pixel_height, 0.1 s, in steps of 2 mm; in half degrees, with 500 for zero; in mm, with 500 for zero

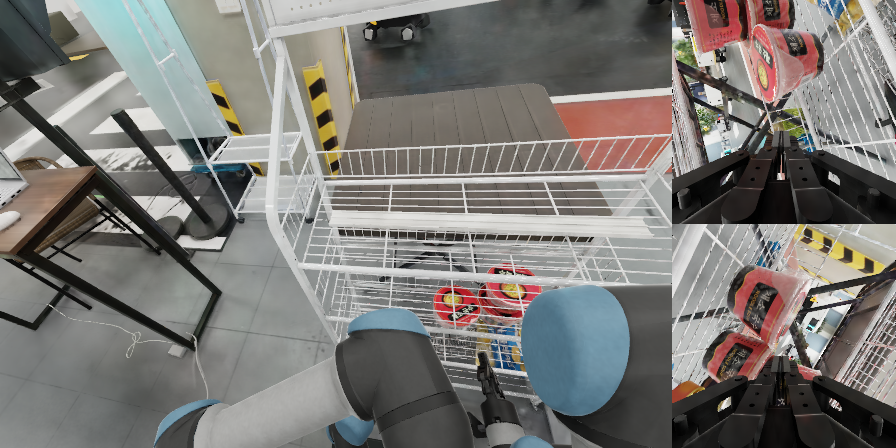R 236 874 210, 8 22 97, -46 -86 23, 2. L 44 853 274, 52 42 75, -36 90 -26, 1. Camera 1400, -14 75 64, 98 19 0

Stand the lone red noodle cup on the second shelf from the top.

R484359256503505494499 L408335262502500495499
